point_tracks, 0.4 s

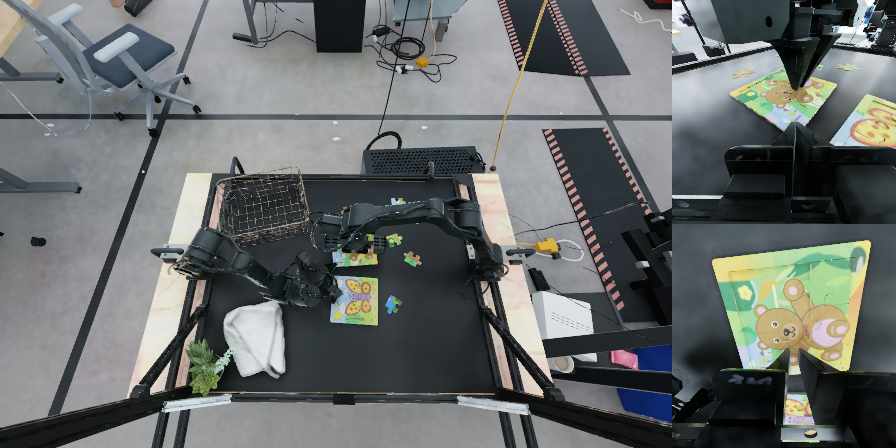R 60 90 927, 0 42 91, 100 6 -2, 10. L -7 140 923, 68 -40 61, 67 67 -31, 0. Camera 910, 0 -42 -91
0: (356.4, 237.3, 0.819)
1: (349.4, 250.6, 0.928)
2: (358.3, 251.1, 0.927)
10: (307.0, 285.1, 0.850)
11: (335.8, 267.9, 0.919)
12: (331.8, 263.7, 0.926)

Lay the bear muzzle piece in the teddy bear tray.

0: (352.1, 209.9, 0.841)
1: (342.7, 220.7, 0.959)
2: (357.5, 232.3, 0.941)
10: (307.0, 285.0, 0.849)
11: (335.8, 267.9, 0.919)
12: (331.8, 263.6, 0.926)
